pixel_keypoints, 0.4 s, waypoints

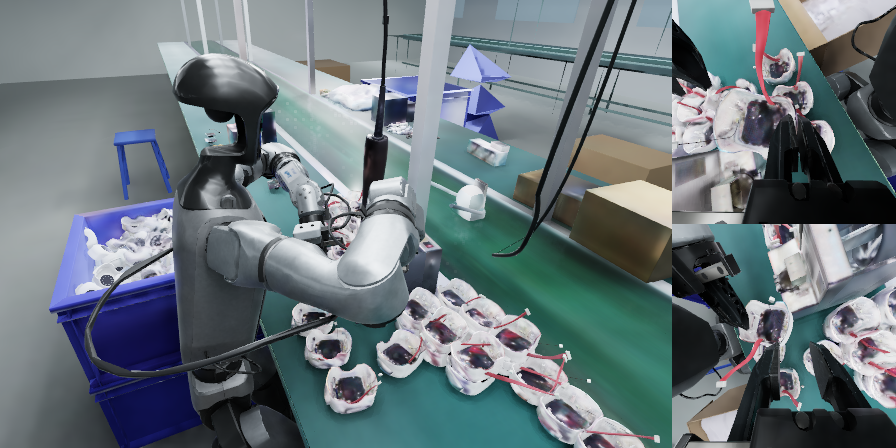R 61 91 679, -16 53 83, 98 14 11, 31. L -28 113 727, 16 96 -24, -98 18 8, 4. Camera 583, 0 -87 -50

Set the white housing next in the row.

R554528500519575500550580501 L477501498481594497490591497
